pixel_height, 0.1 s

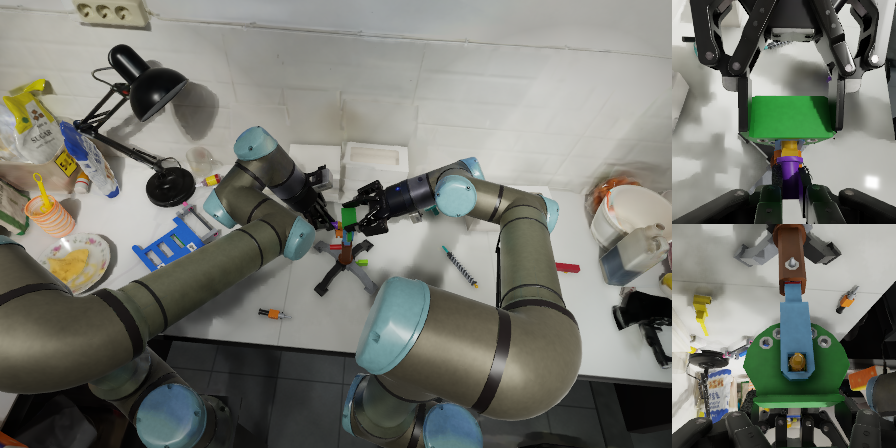R 42 794 553, -86 50 -4, 4 -1 -100, 64. L -3 819 551, 49 87 -1, 4 -3 -100, 15. Camera 1053, 1 83 56, 100 -2 0

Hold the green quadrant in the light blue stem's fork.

R347218259500500500460 L330224234500500500485
